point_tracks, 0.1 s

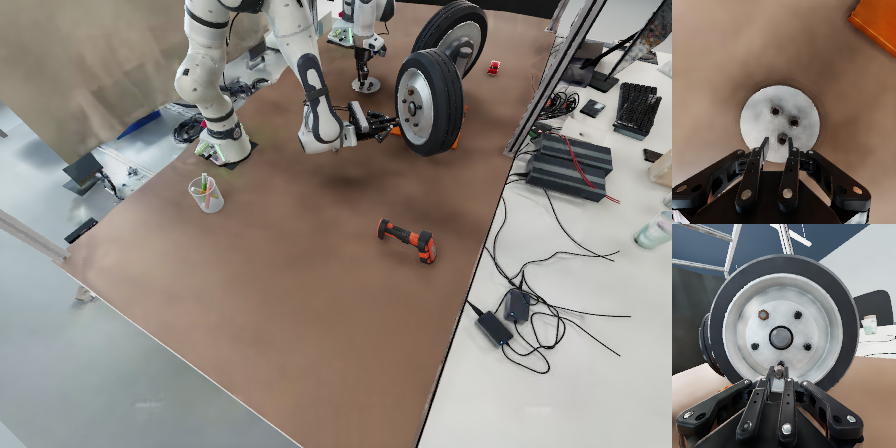R 214 -373 1107, 95 -27 16, 30 90 -32, 20. L 122 -688 1456, 2 54 84, 23 82 -53, 34. Camera 863, -2 -56 -83
0: (363.7, 129.2, 1.088)
1: (392.4, 117.9, 1.113)
2: (396.3, 126.5, 1.101)
10: (362.6, 56.1, 1.355)
11: (362.8, 84.4, 1.442)
12: (359.8, 78.1, 1.470)

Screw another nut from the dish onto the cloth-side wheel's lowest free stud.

0: (366.9, 129.0, 1.095)
1: (396.5, 119.8, 1.116)
2: (398.4, 124.2, 1.109)
10: (362.3, 58.7, 1.362)
11: (362.5, 86.9, 1.447)
12: (359.6, 80.7, 1.476)
